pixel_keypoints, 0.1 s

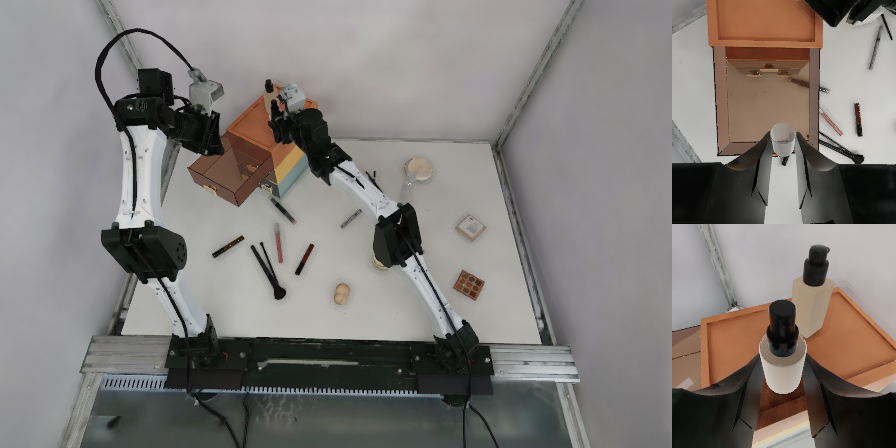R -164 -290 1030, -62 -66 42, 78 -53 33, 37. L -291 -188 905, 42 -10 90, 85 41 -34, 21. Camera 989, 1 -52 -86

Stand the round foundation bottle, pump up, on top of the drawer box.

R466381497437345501443341489 L344379530382388534376383524
